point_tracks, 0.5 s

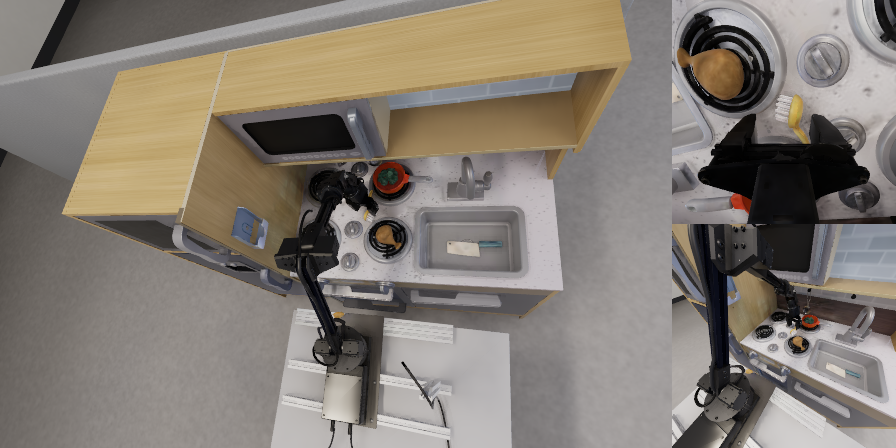R 81 -43 963, 46 40 79, -77 -25 58, 50. Camera 922, -31 -35 -88
0: (346.4, 186.9, 0.868)
1: (376.7, 211.3, 0.943)
2: (355.5, 205.4, 0.984)

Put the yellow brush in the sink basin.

0: (344.4, 187.0, 0.874)
1: (374.4, 211.5, 0.949)
2: (353.2, 205.5, 0.990)
